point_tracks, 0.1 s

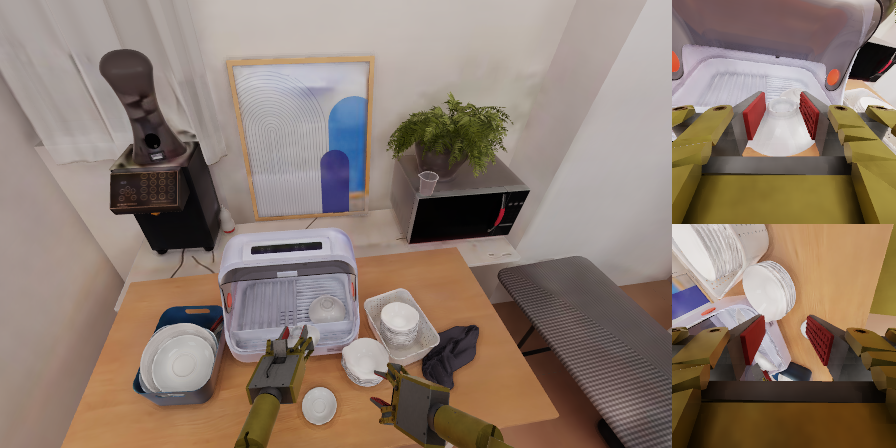R 95 359 704, -36 22 91, -20 93 -30, 46. L -100 267 786, 11 -26 96, 98 -11 -14, 39. Base. Camera 887, 0 -76 -65
0: (410.1, 403.1, 0.595)
1: (381.4, 371.0, 0.714)
2: (376.7, 403.6, 0.694)
10: (282.3, 366.2, 0.671)
11: (307.1, 331.8, 0.782)
12: (283.8, 333.4, 0.790)
base: (0.000, 0.000, 0.000)

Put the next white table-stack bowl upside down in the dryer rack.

0: (405.6, 403.1, 0.598)
1: (380.9, 371.7, 0.719)
2: (380.1, 405.2, 0.701)
10: (284.5, 364.3, 0.680)
11: (305.4, 330.0, 0.793)
12: (284.9, 329.0, 0.796)
